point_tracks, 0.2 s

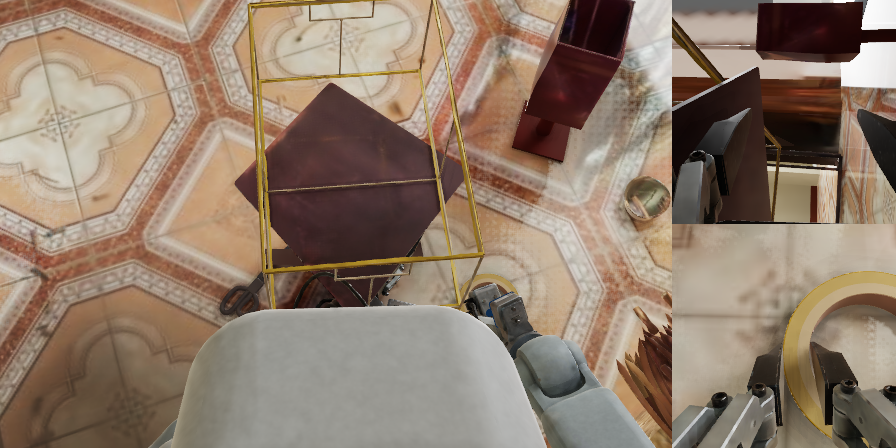R 223 153 1381, -23 -16 96, 91 -38 15, 19. L 126 6 1204, 64 -74 21, 6 31 95, 68. Camera 1354, 0 -37 -93
0: (494.5, 333.1, 1.265)
1: (455.4, 317.2, 1.378)
2: (475.4, 308.4, 1.384)
10: (369.8, 288.9, 1.180)
11: (418.8, 237.0, 1.246)
12: (421.4, 219.0, 1.162)

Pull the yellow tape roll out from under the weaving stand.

0: (495.8, 334.5, 1.265)
1: (460.5, 316.6, 1.378)
2: (474.1, 310.9, 1.382)
10: (376.7, 290.8, 1.182)
11: (425.6, 238.3, 1.249)
12: (427.9, 220.1, 1.157)
